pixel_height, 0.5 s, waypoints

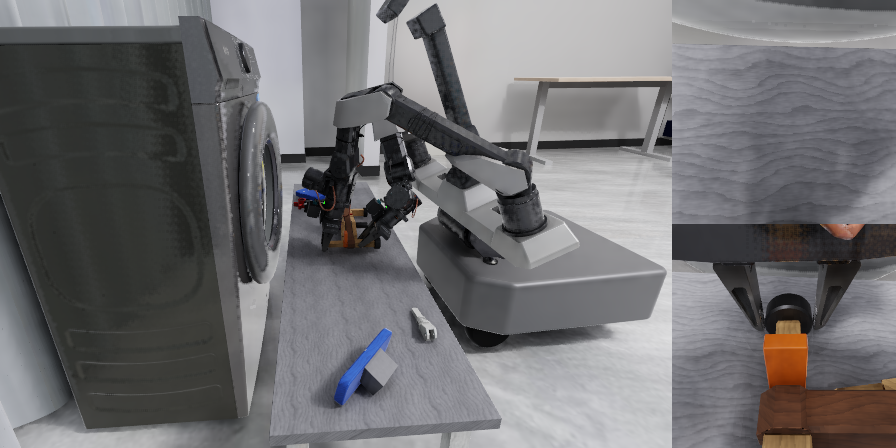R 70 442 955, -71 70 2, -6 -8 99, 19. L -35 446 950, -26 96 7, -5 -9 99, 32. Camera 770, 0 37 93, 100 1 0

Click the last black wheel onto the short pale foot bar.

R361242330500500500481 L326244324500500500519
